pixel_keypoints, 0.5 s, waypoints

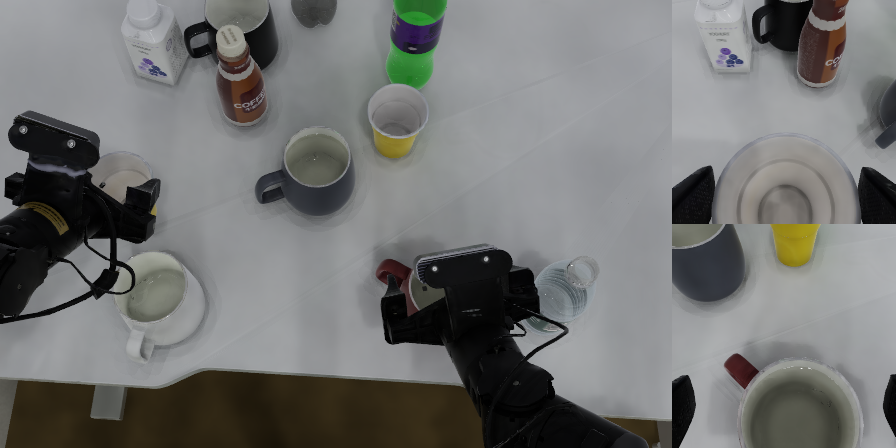R 111 56 798, -15 -44 89, 98 -19 7, 99. L -225 -45 788, 23 -39 89, 95 29 -11, 73. Camera 891, 0 -36 -93

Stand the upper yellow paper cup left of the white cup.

R643680500549597500664562500 L155663542244571544162566532
